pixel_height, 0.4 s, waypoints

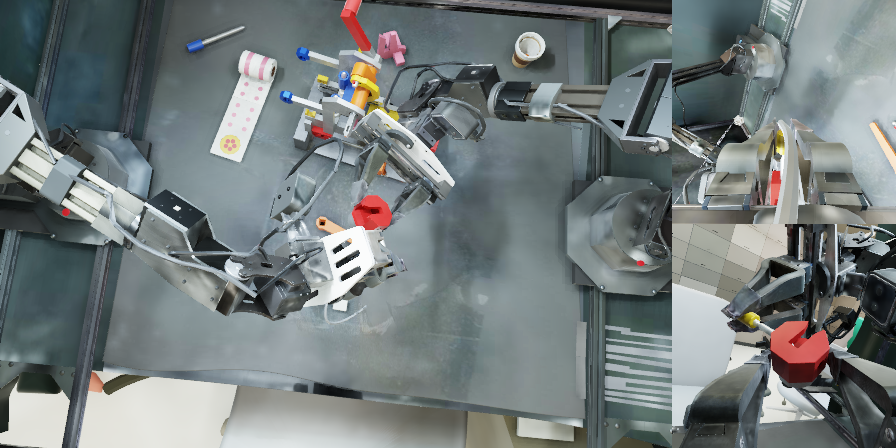R 49 642 136, -45 -34 -82, -74 -37 56, 42. L 74 630 65, 76 62 18, -57 77 -27, 7. Camera 919, 1 98 19, 100 -1 0

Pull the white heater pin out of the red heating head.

R370208277500503500458 L395287290498501500495
